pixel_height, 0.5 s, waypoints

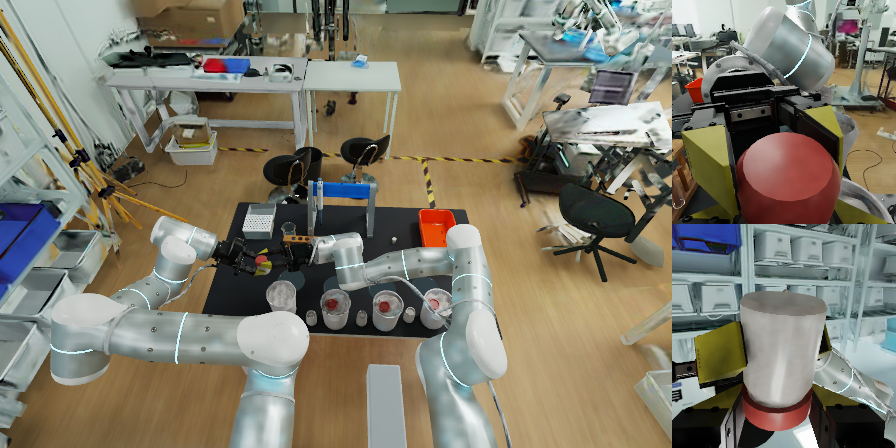R -261 1004 726, -93 -18 -32, 33 -1 -94, 41. L -264 1042 724, 87 49 -5, -6 0 -100, 41. Camera 1269, 0 75 67, 100 0 0

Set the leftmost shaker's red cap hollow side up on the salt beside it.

R262258267501488500483 L262265223500537502484
